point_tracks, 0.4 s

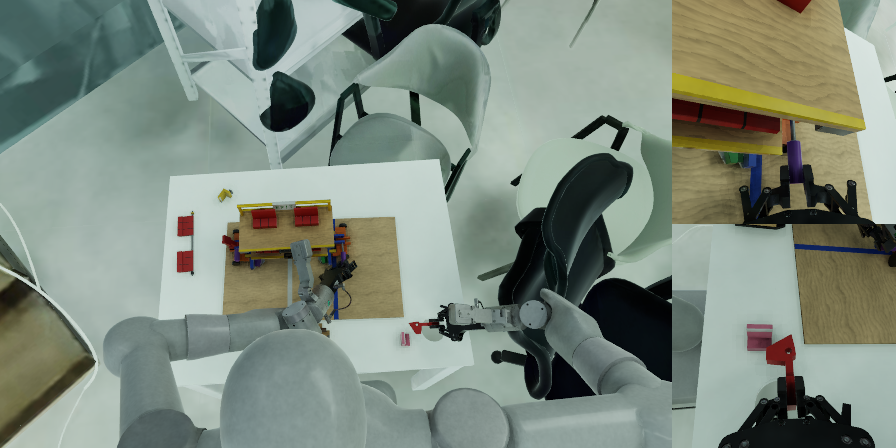R 244 245 1222, -76 20 62, -3 -96 27, 8. L 17 108 1300, 35 -44 83, 82 -28 -50, 13. Camera 1278, -1 -40 -92
0: (481.1, 320.0, 1.147)
1: (435.8, 329.4, 1.218)
2: (434.9, 318.0, 1.226)
10: (325.8, 290.4, 1.200)
11: (347.9, 263.8, 1.292)
12: (337.5, 266.8, 1.308)

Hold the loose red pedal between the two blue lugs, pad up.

0: (463.9, 294.1, 1.137)
1: (423.4, 311.4, 1.210)
2: (420.5, 303.5, 1.214)
10: (325.9, 290.4, 1.200)
11: (345.9, 264.4, 1.295)
12: (339.6, 266.2, 1.305)
